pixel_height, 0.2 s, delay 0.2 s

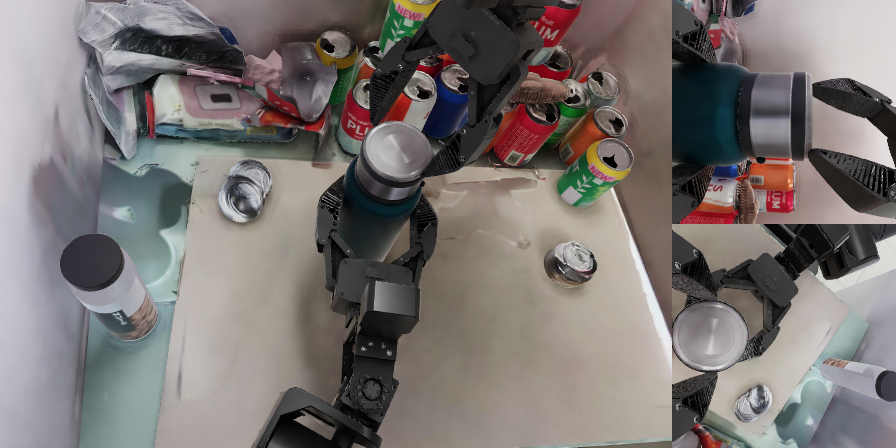R 129 452 308, -34 90 -27, -63 0 78, 71. L 130 549 324, 11 -1 99, 99 0 -11, 80. Camera 706, 12 89 43, 99 -14 0

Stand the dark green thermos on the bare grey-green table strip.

R399148254500509500483 L380183155499500500459
